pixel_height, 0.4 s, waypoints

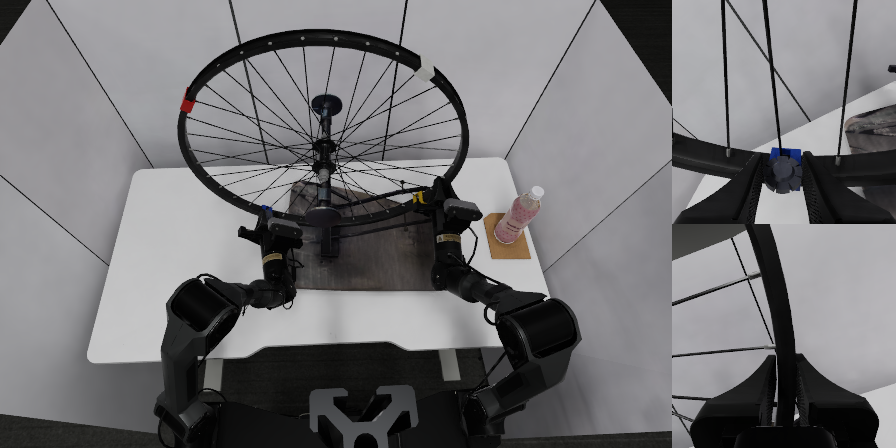R 241 751 539, 2 -12 99, 95 31 1, 13. L -169 871 524, -20 14 97, 83 56 8, 28. Camera 1035, 0 87 50, 100 0 0

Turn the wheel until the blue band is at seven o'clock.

R442182287501499500495 L271219162501499500472
